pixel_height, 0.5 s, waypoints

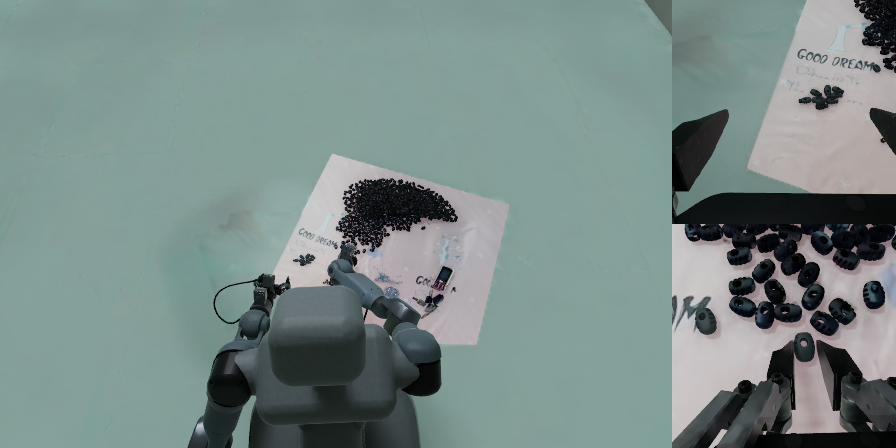R 37 1583 663, 17 81 56, 96 0 -28, 19. L -275 1367 489, 8 59 80, 99 1 -11, 101. Camera 1595, -2 88 47, 100 2 0

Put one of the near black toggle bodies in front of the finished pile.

R350254028500500500481
